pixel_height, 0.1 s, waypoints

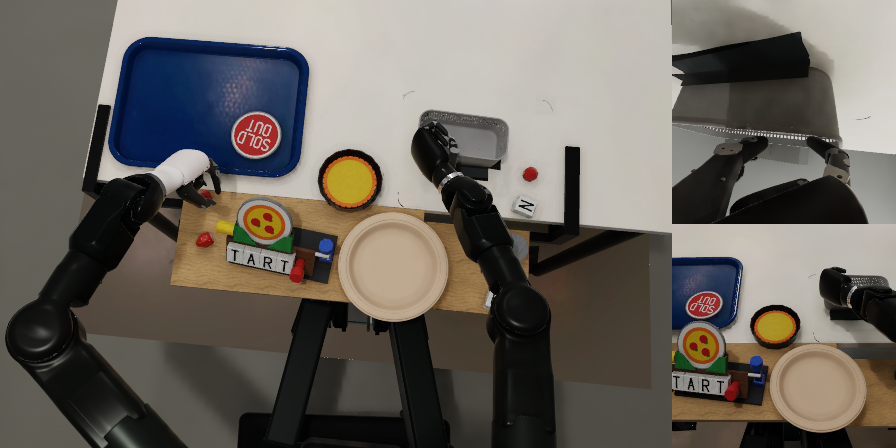R 215 1171 446, 45 58 68, -88 14 45, 37, tips 0 98 183, 1 148 181, -8 100 123, -30 101 120, -51 110 120. L -233 1097 296, 46 83 -32, 17 27 95, 20, tips 12 112 183, 12 147 184, 14 106 127, 37 110 123, 59 116 121. Camera 1233, 0 98 22, 100 0 0

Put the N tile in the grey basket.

R457141091495519523522t500495501i500508500r500500500 L216199136500500500505t500501500i500498500r500500500
